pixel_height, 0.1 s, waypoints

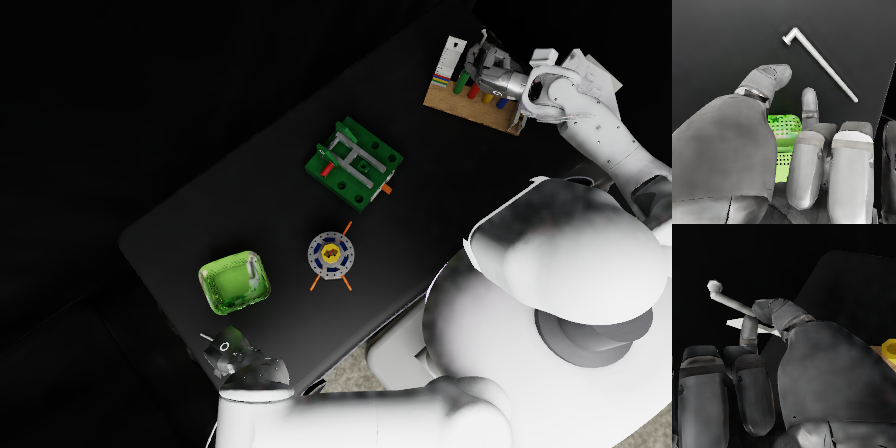R 331 979 625, -24 7 97, 97 0 24, 3, tips -37 -90 190, -36 -99 190, -22 -78 94, -2 -80 88, 17 -86 79. L -243 1156 -73, -9 98 -19, -91 0 42, 21, tips -50 81 189, -49 111 190, -27 82 91, -7 83 86, 12 89 76. Camera 1208, -1 98 20, 100 1 0

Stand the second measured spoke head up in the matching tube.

R479048219500500500497i500500500 L240347052500500500502t501501500i501498499
